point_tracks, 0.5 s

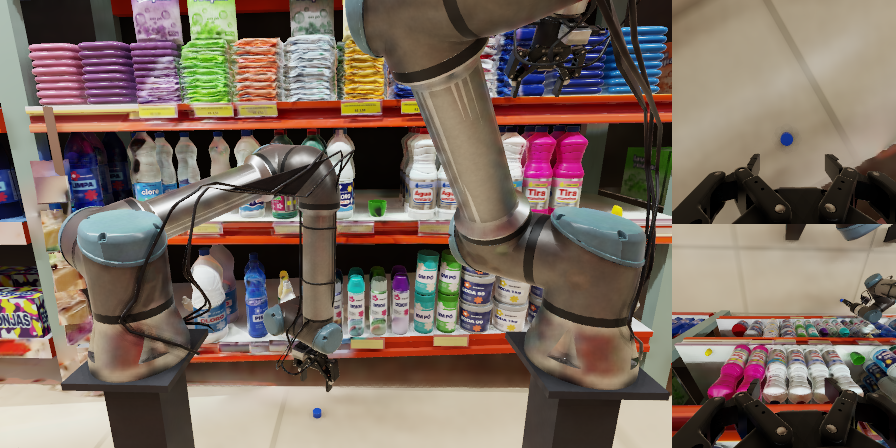R 442 -286 866, 3 72 69, -100 1 3, 88. L -59 487 1174, 1 97 25, -84 -13 52, 88. Camera 866, -2 -97 -25
0: (553.0, 39.6, 0.783)
1: (558.5, 95.3, 0.864)
2: (509.5, 96.5, 0.868)
10: (315.4, 349.8, 1.143)
11: (302.2, 379.0, 1.202)
12: (331.3, 391.2, 1.145)

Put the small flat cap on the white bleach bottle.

10: (316.2, 377.1, 1.156)
11: (303.1, 404.7, 1.215)
12: (331.9, 418.0, 1.159)
